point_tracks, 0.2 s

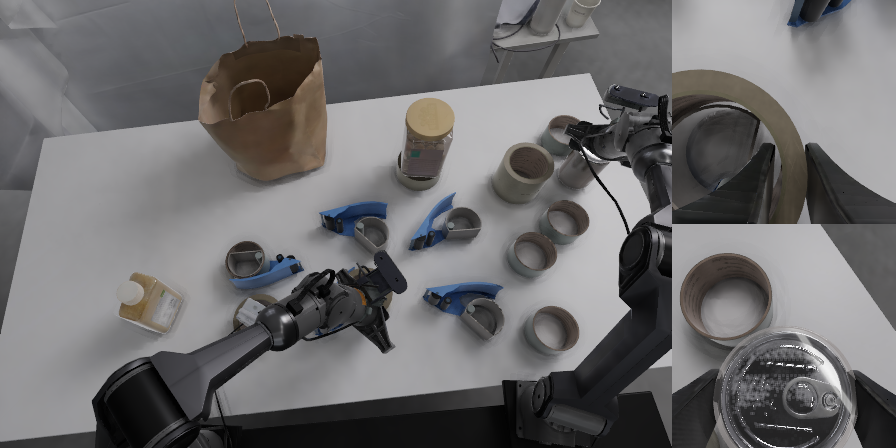R 529 -155 871, 28 -6 96, 90 38 -23, 70. L 79 162 796, 44 26 86, 48 74 -46, 15. Camera 871, -6 -41 -91
0: (619.5, 139.4, 0.755)
1: (575.4, 139.6, 0.881)
2: (621.9, 154.7, 0.860)
10: (352.6, 306.1, 0.693)
11: (383.9, 320.2, 0.788)
12: (373.9, 304.3, 0.804)

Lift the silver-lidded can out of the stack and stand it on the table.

0: (618.8, 140.2, 0.757)
1: (577.2, 141.6, 0.881)
2: (618.4, 154.7, 0.863)
10: (352.5, 306.1, 0.693)
11: (381.6, 316.8, 0.792)
12: (375.9, 307.7, 0.801)
